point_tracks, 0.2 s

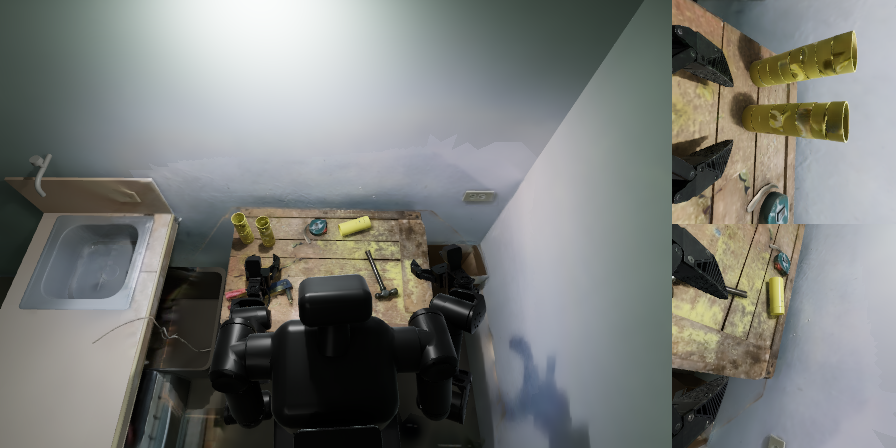R 306 106 1315, -27 -38 89, 95 -26 18, 95. L -282 122 1495, -4 -53 85, 100 -3 2, 70. Camera 1396, 0 -49 -87
0: (442.0, 271.5, 1.209)
1: (409.0, 259.1, 1.305)
2: (439.1, 250.2, 1.325)
10: (260.4, 274.6, 1.393)
11: (275.9, 254.6, 1.496)
12: (253.0, 255.3, 1.494)

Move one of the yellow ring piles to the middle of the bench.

10: (263.4, 272.9, 1.401)
11: (278.3, 252.6, 1.502)
12: (255.6, 253.7, 1.500)
